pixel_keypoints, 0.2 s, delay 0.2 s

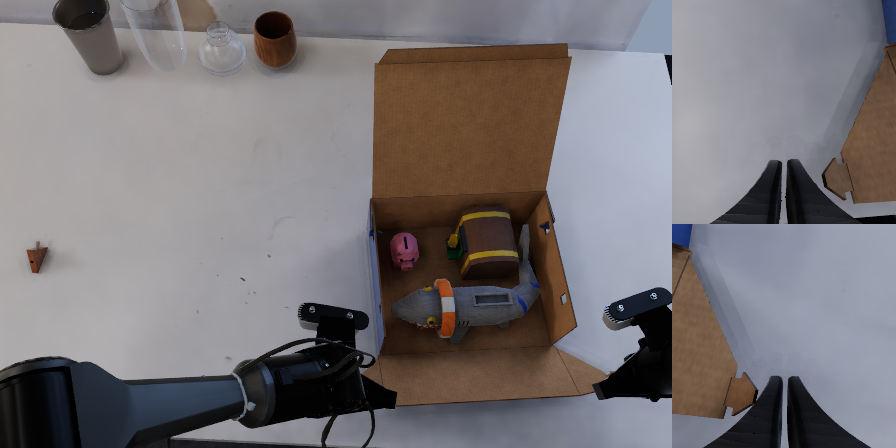R 391 200 804, -2 33 94, 95 -28 12, 2. L -13 214 786, -4 31 95, 98 19 -2, 3. Camera 857, 2 -44 -90

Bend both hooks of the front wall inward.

R844706500787723501805715501 L493737501498748501483745500
